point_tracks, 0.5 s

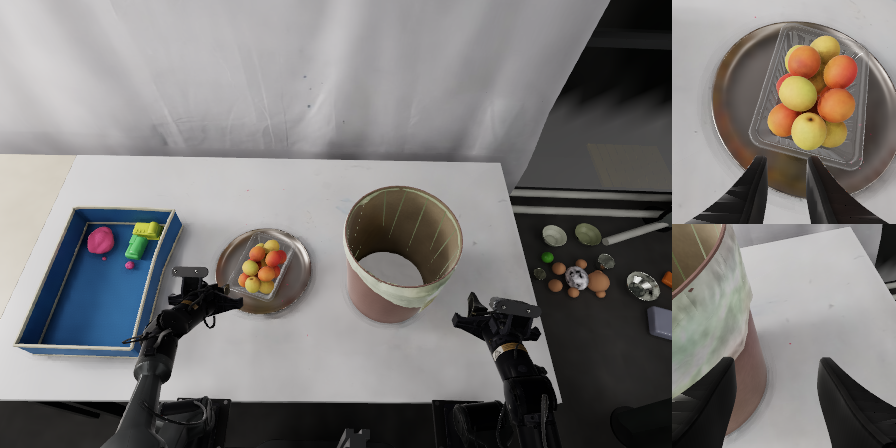R 299 157 827, 0 -50 87, 98 19 11, 45. L -269 151 953, 18 -19 96, 98 2 -18, 22. Camera 1051, 3 -52 -85
0: (506.4, 347.2, 0.723)
1: (469.7, 299.4, 0.823)
2: (500.0, 304.8, 0.830)
10: (193.1, 309.9, 0.837)
11: (228.4, 289.9, 0.949)
12: (211.6, 288.9, 0.957)

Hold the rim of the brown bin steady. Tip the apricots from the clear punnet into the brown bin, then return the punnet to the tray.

0: (493.8, 289.2, 0.697)
1: (459.6, 256.1, 0.809)
2: (488.5, 268.1, 0.814)
10: (191.9, 262.7, 0.951)
11: (234.0, 258.7, 1.049)
12: (221.7, 257.7, 1.067)
